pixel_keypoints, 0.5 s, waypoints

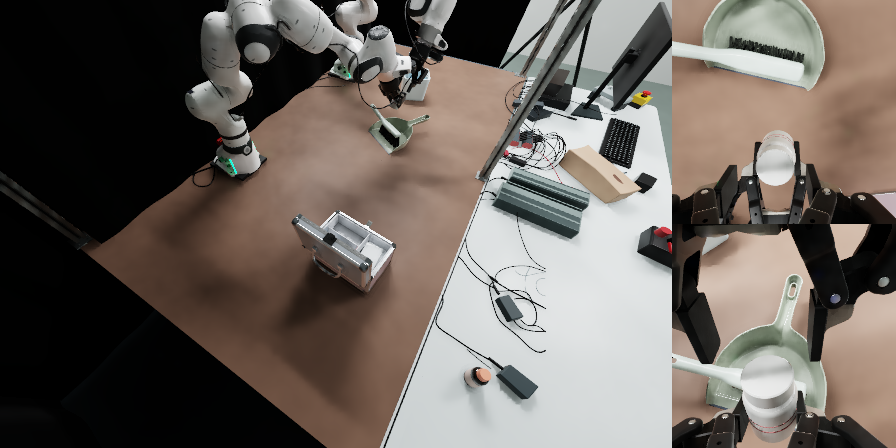R 266 -541 1197, 37 26 89, 64 62 -45, 42. L 292 -595 1164, -37 76 53, 64 62 -45, 61. Camera 870, 1 -59 -81

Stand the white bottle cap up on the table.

R554292500557319493561322508 L578263511570312513558303507
